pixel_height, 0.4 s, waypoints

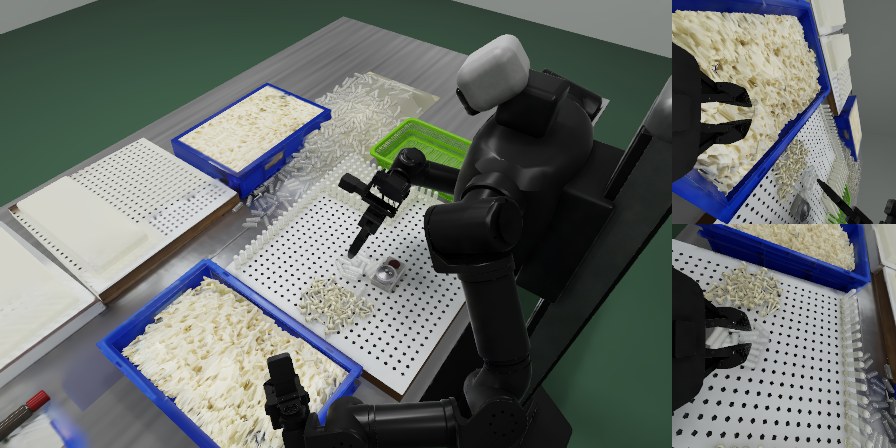R 51 1025 849, -38 92 -13, 39 28 88, 23. L -126 1019 465, -24 65 73, 95 0 31, 22. Camera 1075, 0 73 69, 100 0 0

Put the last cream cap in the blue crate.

R353249066501500500507 L283372071500501500510
